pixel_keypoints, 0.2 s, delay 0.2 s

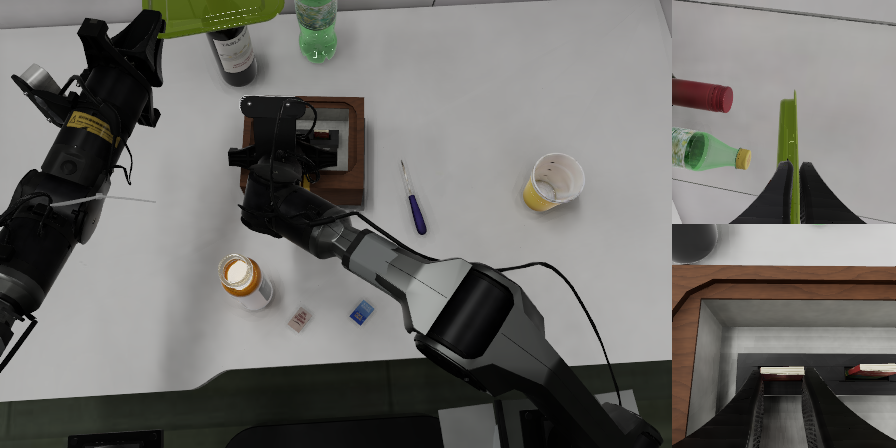R -70 -120 849, 1 -42 91, 100 1 -1, 19. L -195 -208 613, 26 -89 38, -8 -41 -91, 3. Camera 862, 0 -26 -97

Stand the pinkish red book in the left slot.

R444417497443375498462375498 L269345500311194503318214496
